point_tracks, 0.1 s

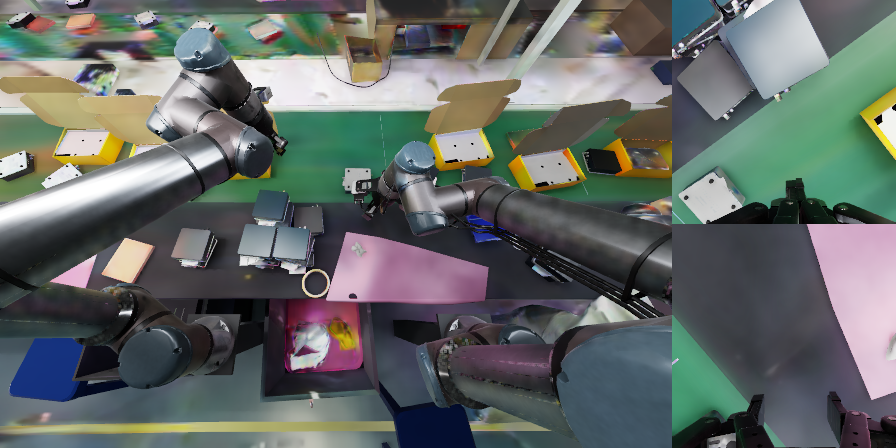R 118 -51 757, -18 29 94, -57 75 -33, 54. L -166 -219 662, 21 23 95, -79 -53 30, 0. Camera 753, 0 -37 -93
0: (384.0, 194.6, 0.644)
1: (376.2, 201.3, 0.769)
2: (365.0, 217.0, 0.745)
10: (258.7, 124.3, 0.548)
11: (278.1, 149.1, 0.665)
12: (282.9, 152.0, 0.659)

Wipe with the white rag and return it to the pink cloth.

0: (370.3, 219.8, 0.617)
1: (371.9, 226.5, 0.739)
2: (356.2, 240.7, 0.720)
10: (215.9, 103.1, 0.483)
11: (238.6, 139.4, 0.599)
12: (245.4, 140.4, 0.596)
